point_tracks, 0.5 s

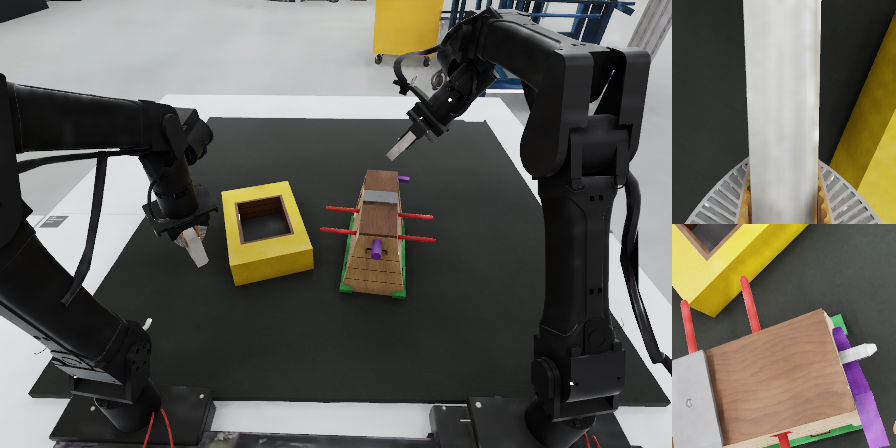R 123 -144 693, -62 58 53, 39 -36 85, 89. L -261 26 659, -10 62 78, 80 -42 43, 22. Camera 563, 0 -76 -65
0: (450.0, 100.9, 0.629)
1: (393.0, 154.3, 0.647)
2: (406.9, 143.6, 0.739)
10: (175.3, 192.3, 0.566)
11: (202.7, 233.2, 0.668)
12: (180.2, 243.2, 0.650)

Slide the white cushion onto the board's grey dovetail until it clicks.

0: (434.8, 85.6, 0.594)
1: (364.3, 127.3, 0.605)
2: (389.8, 134.9, 0.699)
10: (166.8, 163.9, 0.492)
11: (211.9, 203.8, 0.600)
12: (201.1, 210.1, 0.597)
